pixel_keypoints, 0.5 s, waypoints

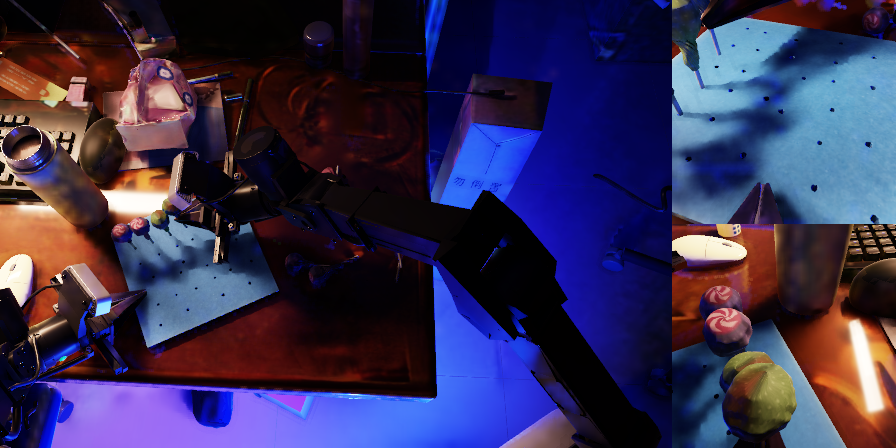R -218 -11 785, -90 17 39, 1 -90 43, 3. L -279 102 777, 70 -40 59, 66 68 -31, 0. Camera 766, 0 -41 -91

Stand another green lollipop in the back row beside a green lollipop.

R419463503347495502349478500 L222677503310619504302604505
